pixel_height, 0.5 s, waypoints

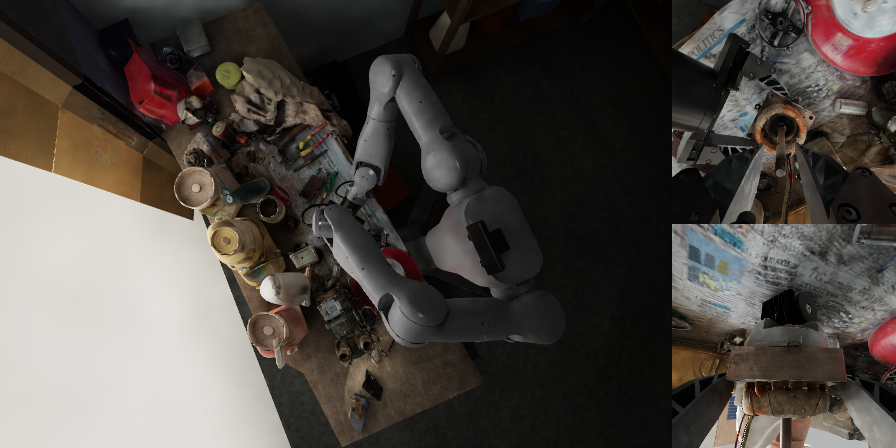R -5 1272 128, -43 57 -70, 85 0 -52, 75. L -10 1181 116, 0 100 1, -4 1 -100, 26. Camera 1352, 0 99 12, 100 0 0

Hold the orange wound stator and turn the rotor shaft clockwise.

R335232080500500500459 L332233171499386500501
